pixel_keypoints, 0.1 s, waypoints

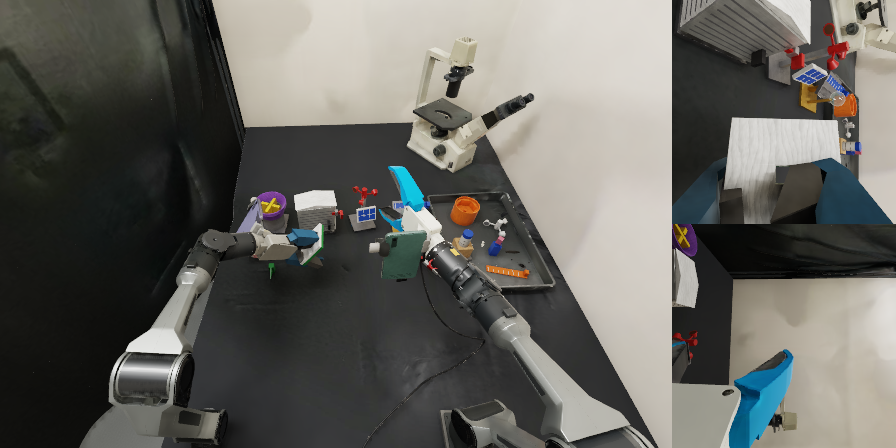R 126 -86 754, -41 -64 65, 3 -72 -69, 113. L -74 39 872, 63 -7 77, 58 -62 -53, 85. Camera 858, -1 -66 -75

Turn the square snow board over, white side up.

R600512494573500509582428518 L442542500485527511461547503
